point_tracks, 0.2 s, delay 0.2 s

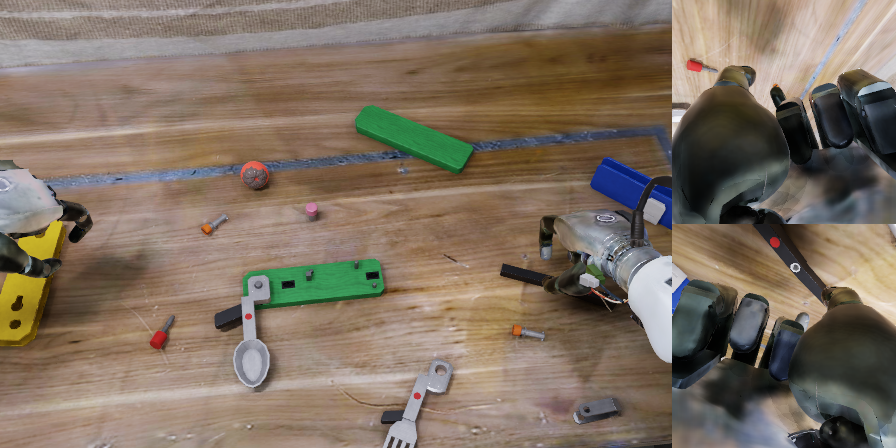R 277 58 970, -18 44 88, -14 88 -46, 25, tips -9 -142 244, -9 -175 244, 5 -144 145, 30 -140 147, 46 -147 132. L -323 31 882, 6 43 90, 44 -82 36, 25, tips -45 147 233, -44 181 231, -22 150 141, 1 149 140, 15 160 128. Camera 881, 0 -57 -82
0: (592.0, 229.2, 0.864)
1: (547.8, 253.4, 0.980)
2: (547.5, 284.2, 0.960)
3: (-0.009, -0.142, 0.244)
4: (-0.009, -0.175, 0.244)
5: (0.005, -0.144, 0.145)
6: (0.030, -0.140, 0.147)
7: (0.046, -0.147, 0.132)
10: (19.5, 204.0, 0.774)
11: (74.9, 234.3, 0.890)
12: (53.1, 265.8, 0.874)
13: (-0.045, 0.147, 0.233)
14: (-0.044, 0.181, 0.231)
15: (-0.022, 0.150, 0.141)
16: (0.001, 0.149, 0.140)
17: (0.015, 0.160, 0.128)

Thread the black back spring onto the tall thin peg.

0: (627.1, 233.0, 0.862)
1: (579.1, 259.7, 0.977)
2: (575.3, 288.4, 0.955)
10: (19.6, 204.4, 0.774)
11: (75.5, 233.8, 0.891)
12: (52.6, 266.7, 0.874)
13: (-0.045, 0.148, 0.233)
14: (-0.044, 0.180, 0.231)
